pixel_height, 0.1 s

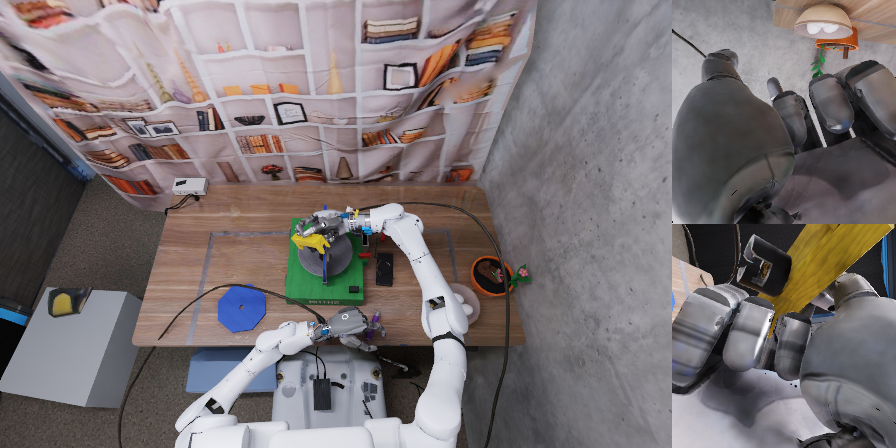R -90 872 463, -65 -26 -71, 66 -66 -36, 14, tips -46 -151 229, -44 -172 228, -19 -137 132, 1 -142 128, 18 -151 119. L 148 1121 209, 70 68 -22, 57 -35 74, 39, tips -81 140 222, -81 189 222, -42 139 132, -21 145 131, -2 149 119. Camera 1304, 1 87 49, 100 -1 0

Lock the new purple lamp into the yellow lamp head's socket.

R302234432500500500486t500500500i500500500m500500500 L380338170519518511503t500500500i500500500
